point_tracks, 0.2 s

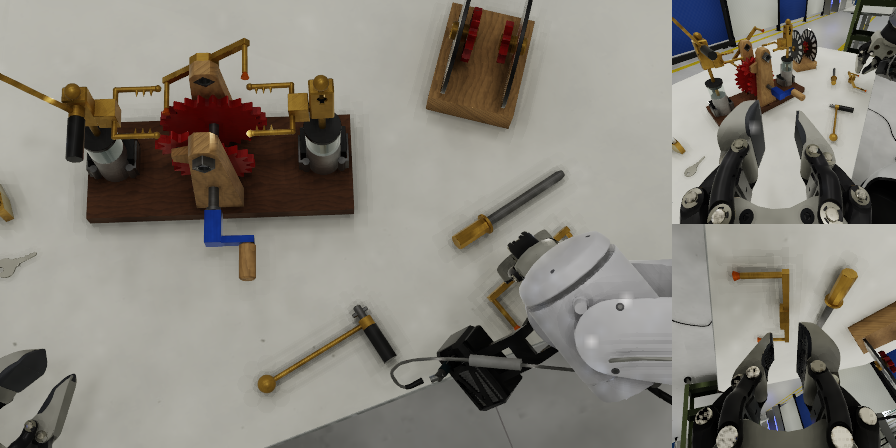R 189 45 899, 2 -6 100, -64 -76 -4, 21. L -227 119 757, 61 -76 22, 79 58 -20, 29. Camera 925, 0 -31 -95
0: (565.3, 288.4, 0.779)
1: (550.4, 288.3, 0.900)
2: (523.0, 255.4, 0.898)
10: (-56.3, 497.7, 0.731)
11: (72.6, 392.4, 0.752)
12: (27.1, 354.5, 0.762)

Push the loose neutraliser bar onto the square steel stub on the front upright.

0: (561.7, 288.1, 0.791)
1: (549.1, 290.8, 0.912)
2: (519.2, 254.9, 0.911)
10: (-56.3, 497.9, 0.730)
11: (72.6, 392.5, 0.752)
12: (26.9, 354.6, 0.761)
